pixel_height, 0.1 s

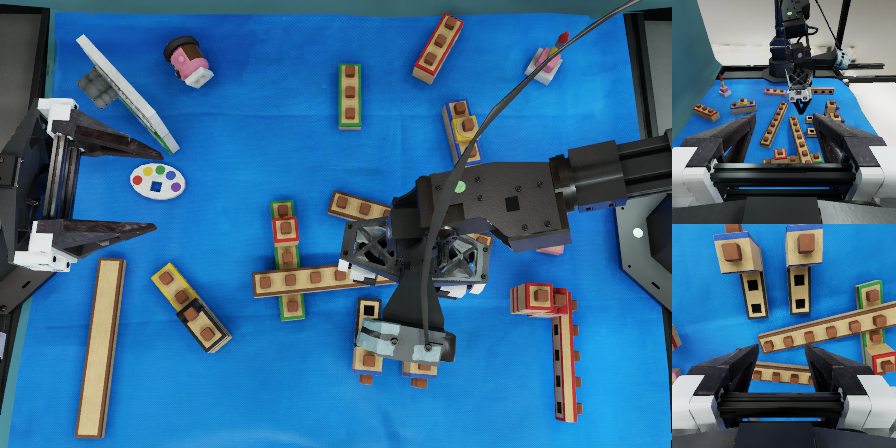R 85 675 97, -3 99 -15, -99 0 17, 51. L -173 512 154, 100 5 -2, -2 0 -100, 63. Camera 770, 1 97 23, 100 -1 0

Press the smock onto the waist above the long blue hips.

R395247097505504501501 L140189258500500500500
